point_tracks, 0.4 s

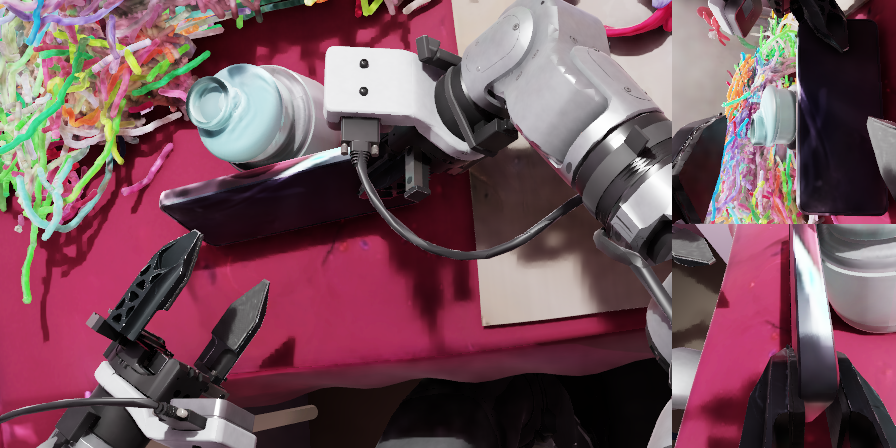R 24 -33 742, -54 37 75, 2 -89 45, 13. L -74 32 711, 57 -81 9, 46 41 79, 79. Camera 721, -43 -7 -90
0: (482.3, 96.3, 0.652)
1: (370.3, 197.4, 0.735)
2: (370.4, 156.5, 0.750)
10: (117.7, 422.0, 0.701)
11: (262.9, 298.2, 0.751)
12: (182.1, 242.6, 0.672)

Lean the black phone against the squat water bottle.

0: (483.2, 96.1, 0.652)
1: (371.2, 189.2, 0.738)
2: (371.2, 164.1, 0.747)
10: (113.8, 423.3, 0.700)
11: (259.4, 299.6, 0.751)
12: (177.9, 242.7, 0.672)
